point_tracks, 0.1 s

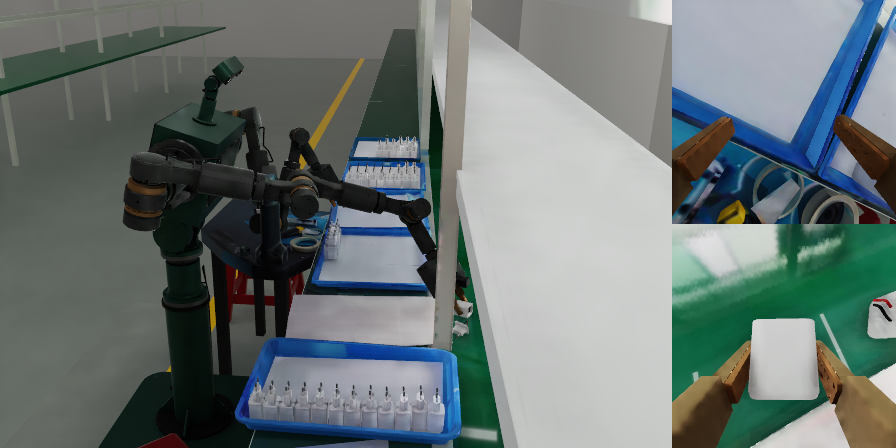R 328 215 1791, 50 87 0, -52 30 -80, 39. L 8 -71 2400, 50 82 27, 42 5 -91, 72. Camera 836, 0 -94 -34
0: (438.8, 266.7, 1.791)
1: (466.0, 302.2, 1.814)
2: (457.7, 311.1, 1.767)
10: (320.9, 174.7, 2.367)
11: (344.0, 203.8, 2.358)
12: (332.9, 203.3, 2.441)

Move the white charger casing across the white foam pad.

0: (436.9, 263.4, 1.780)
1: (463.4, 298.6, 1.807)
2: (458.7, 306.2, 1.766)
10: (320.9, 174.7, 2.367)
11: (344.0, 203.9, 2.358)
12: (332.9, 203.3, 2.442)
